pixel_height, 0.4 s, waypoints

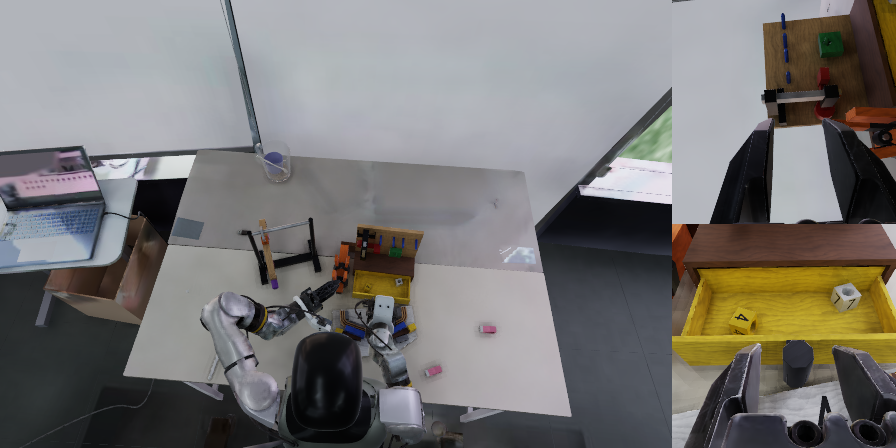R 126 1085 386, 12 51 85, 99 0 -14, 40. L -1 981 393, 81 2 59, -6 100 6, 26. Camera 1136, 0 86 51, 100 0 0

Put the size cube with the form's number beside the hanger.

R381300069498493495499 L332286153500501501501
